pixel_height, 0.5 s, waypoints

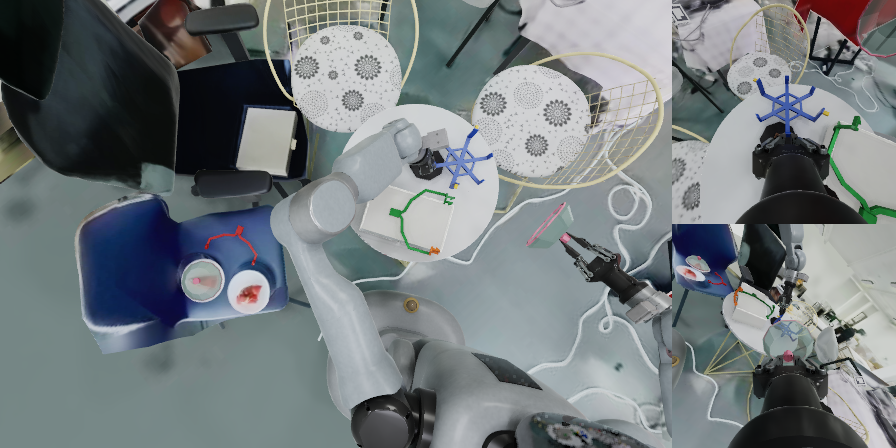R 593 942 77, -47 50 72, 40 -61 68, 24. L 292 1067 309, 49 87 6, 15 -1 -99, 12. Camera 1141, 0 99 12, 100 0 0

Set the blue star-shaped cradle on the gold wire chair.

R566239199500500500476 L447173064500510500488
